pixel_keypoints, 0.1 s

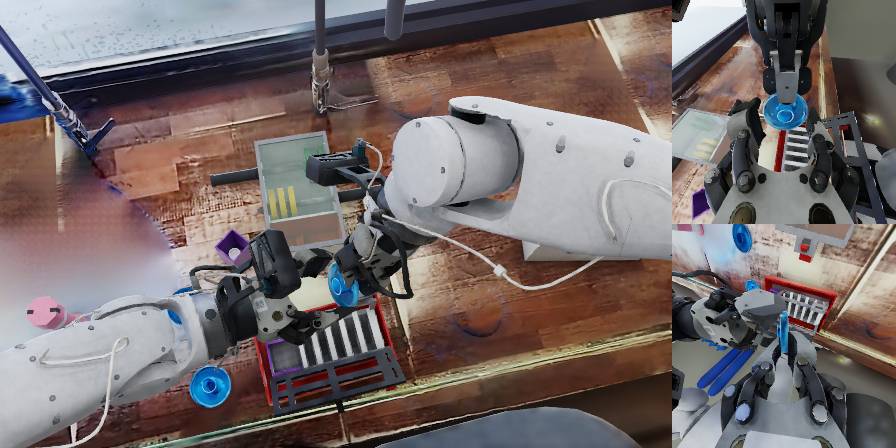R 19 65 710, -38 50 78, 84 -17 52, 9. L 2 77 725, 90 -25 36, 38 85 -36, 58. Camera 898, 0 -38 -92

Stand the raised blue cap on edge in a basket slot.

R560507499506582501520576495 L410636500516646495487542505
